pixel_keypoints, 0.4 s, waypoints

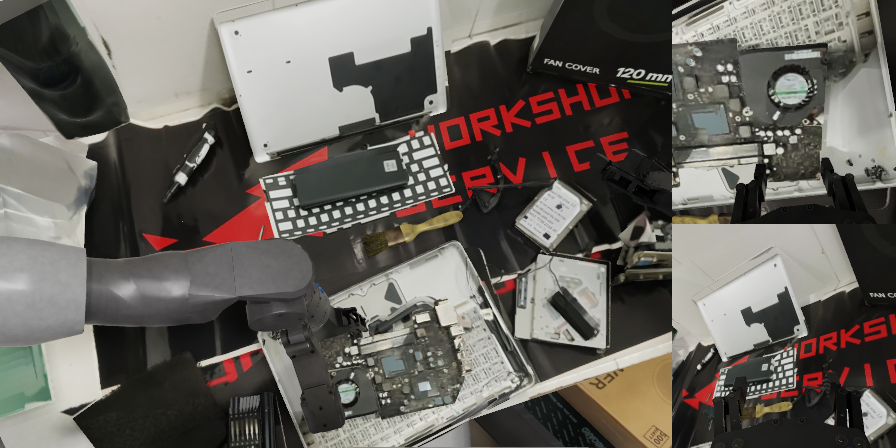R 335 -75 722, -55 -60 58, 79 -14 60, 72. L -1 152 830, 24 37 90, -95 26 15, 52. Camera 894, 0 -33 -95

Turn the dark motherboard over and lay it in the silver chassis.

R858506454745434406758426446 L473600467528623449546615439
